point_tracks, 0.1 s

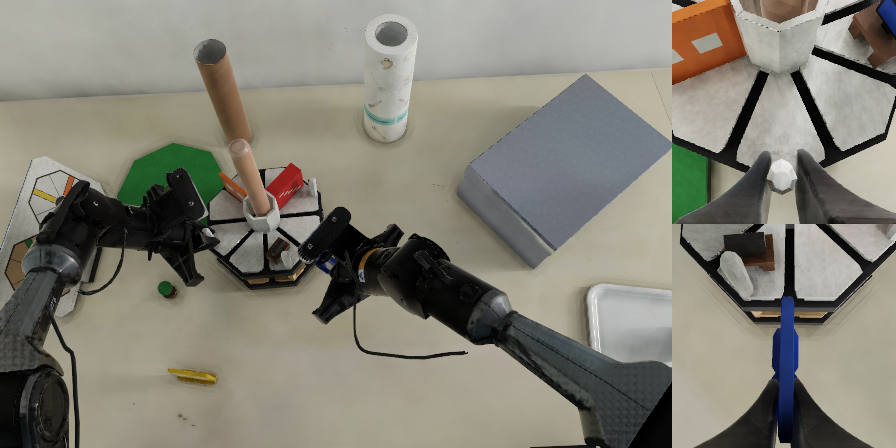R 7 69 753, -34 8 94, 64 -70 30, 6. L -200 21 801, 46 12 88, 46 81 -35, 13. Camera 865, -2 -39 -92
0: (374.6, 271.7, 0.641)
1: (335.2, 277.8, 0.749)
2: (346.5, 265.0, 0.757)
10: (146.4, 229.4, 0.696)
11: (211.0, 246.3, 0.796)
12: (203.1, 229.0, 0.807)

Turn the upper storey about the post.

0: (369.5, 268.3, 0.646)
1: (332.0, 272.8, 0.755)
2: (340.7, 262.8, 0.761)
10: (148.8, 231.7, 0.696)
11: (210.9, 245.0, 0.799)
12: (206.0, 234.4, 0.806)
